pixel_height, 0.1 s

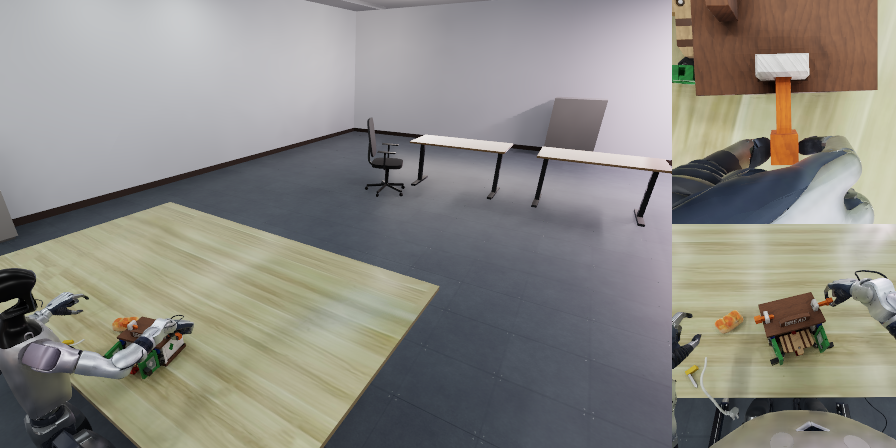R -621 989 1129, -26 96 8, 32 1 95, 17, tips -6 80 132, -3 111 131, -12 81 87, -26 81 86, -39 85 77. L -1022 894 1208, 62 61 49, 23 -75 62, 41, tips 0 71 135, 0 126 135, 12 82 88, 27 82 88, 40 85 79. Camera 1109, 0 41 91, 100 0 0

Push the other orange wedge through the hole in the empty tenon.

R177337119500500500494t500500500i500500500m500500500r500500500 L083305215500500500504t500501500i500500500m500500500r500500500l500500500
